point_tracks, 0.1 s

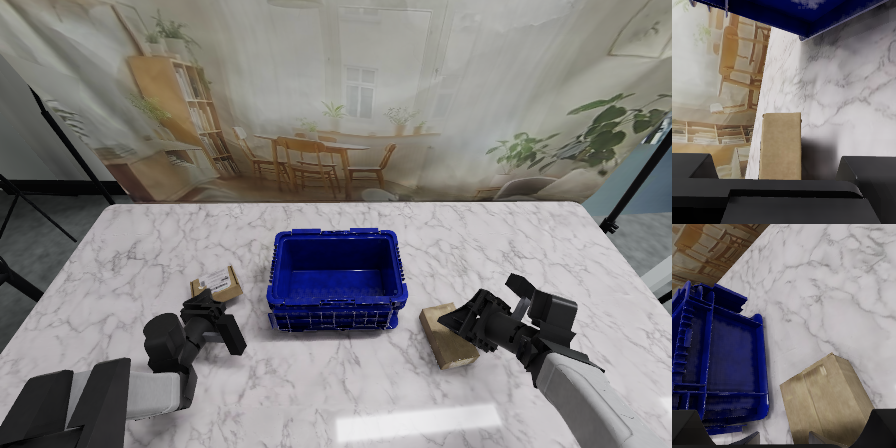R 242 218 655, -41 -15 90, 73 53 42, 42. L -312 178 741, 21 -49 85, 18 87 46, 29. Camera 715, 0 -68 -74
0: (498.3, 355.3, 0.547)
1: (440.1, 319.8, 0.642)
2: (456.8, 331.0, 0.668)
10: (175.8, 336.7, 0.640)
11: (211.8, 304.7, 0.753)
12: (204.3, 289.4, 0.730)

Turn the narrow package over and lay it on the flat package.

0: (493.6, 354.7, 0.571)
1: (438.2, 320.7, 0.666)
2: (454.3, 331.6, 0.692)
10: (177.1, 337.5, 0.646)
11: (213.6, 309.9, 0.764)
12: (204.3, 288.7, 0.735)
